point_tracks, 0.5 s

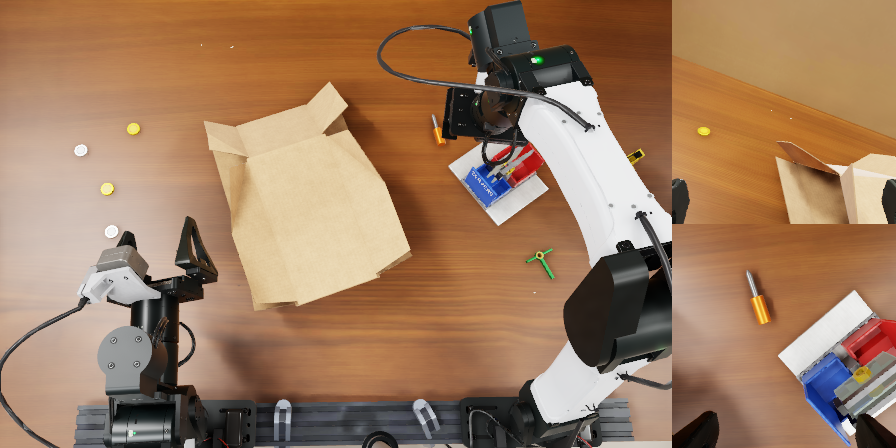R 204 -142 823, 2 2 100, 99 11 -2, 66. L -231 13 740, -7 -93 37, 94 -19 -29, 92. Camera 896, 0 -30 -95
0: (498.2, 107.7, 0.703)
1: (446.9, 123.5, 0.824)
2: (505.9, 129.6, 0.821)
10: (155.0, 325.2, 0.696)
11: (196.2, 226.0, 0.724)
12: (123.4, 241.9, 0.757)

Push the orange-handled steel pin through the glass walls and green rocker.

0: (516.9, 121.4, 0.694)
1: (488.4, 123.9, 0.819)
2: (531.6, 160.4, 0.802)
10: (155.0, 325.3, 0.696)
11: (196.2, 226.0, 0.724)
12: (123.4, 241.9, 0.757)
